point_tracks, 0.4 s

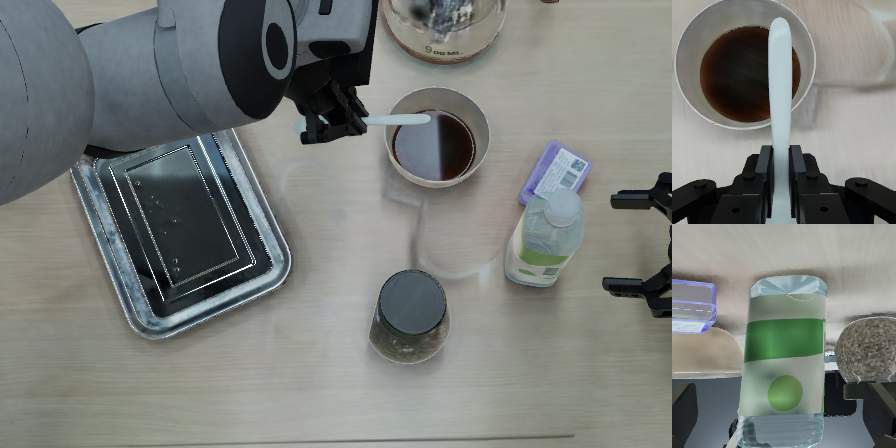R 283 19 852, -89 -2 46, -21 91 -37, 85. L 16 -109 845, 41 35 84, -11 94 -33, 9. Camera 893, 0 -34 -94
0: (744.9, 246.1, 0.797)
1: (618.4, 196.2, 0.872)
2: (609.3, 290.3, 0.833)
10: (298.5, 55.4, 0.744)
11: (350.4, 129.2, 0.841)
12: (353.5, 104.0, 0.850)

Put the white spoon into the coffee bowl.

0: (744.9, 246.0, 0.797)
1: (618.3, 196.2, 0.872)
2: (609.3, 290.4, 0.833)
10: (348.0, 38.6, 0.756)
11: (409.4, 110.7, 0.844)
12: (411.9, 93.3, 0.850)
